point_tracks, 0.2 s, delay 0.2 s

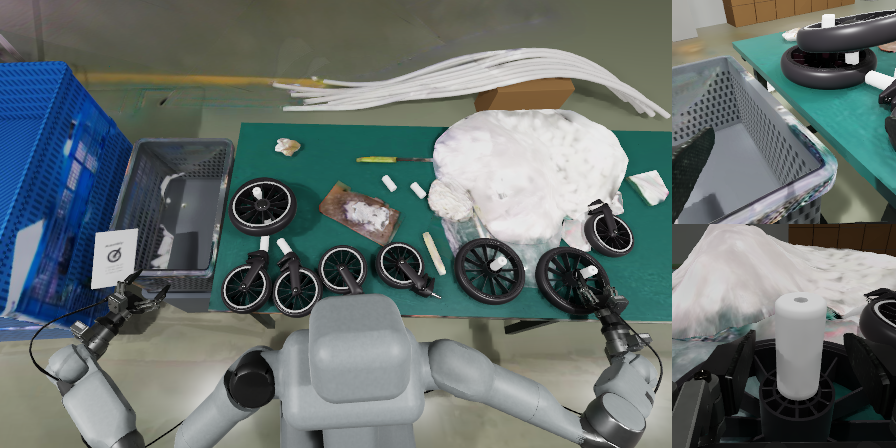R 813 157 1117, -5 -85 53, 100 -5 2, 60. L -549 161 1063, 44 -66 60, 89 42 -19, 100. Camera 1182, 0 -42 -91
0: (605.0, 309.0, 1.054)
1: (575.6, 273.3, 1.117)
2: (600.0, 272.1, 1.118)
10: (125.5, 308.0, 0.990)
11: (172.7, 285.2, 1.051)
12: (141.7, 267.7, 1.074)

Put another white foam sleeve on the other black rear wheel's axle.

0: (617.3, 318.2, 1.010)
1: (579.3, 281.1, 1.072)
2: (617.2, 278.9, 1.075)
